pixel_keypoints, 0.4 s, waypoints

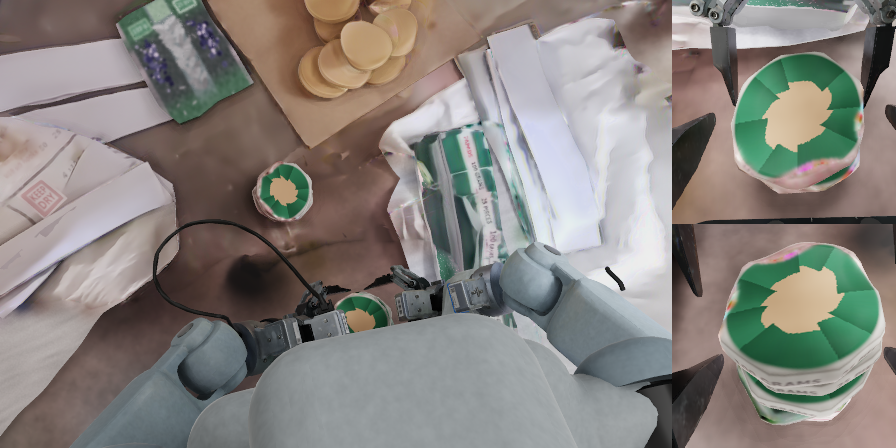R 56 154 1369, -75 26 61, -20 -97 16, 100. L 36 153 1329, 68 -8 73, 27 95 -16, 101. Camera 1429, 0 -16 -99

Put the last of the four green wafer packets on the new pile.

R627606457571690459553572460 L446672451516711454492590455
